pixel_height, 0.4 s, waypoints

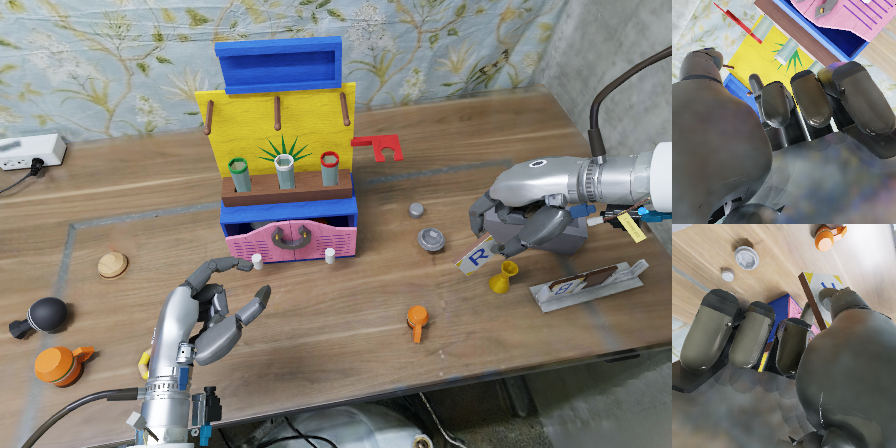R 219 528 335, -14 97 -18, 41 -11 -91, 6, tips -47 -152 231, -46 -166 231, -22 -139 139, -2 -145 133, 13 -153 127. L -109 526 277, 77 24 59, -61 2 79, 32, tips -53 150 218, -54 194 219, -21 150 135, -3 156 125, 14 163 110. Camera 793, 0 82 58, 100 0 0

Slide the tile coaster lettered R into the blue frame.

R376251274487491536494t500500500i500500500 L261285271504505494499r500500500
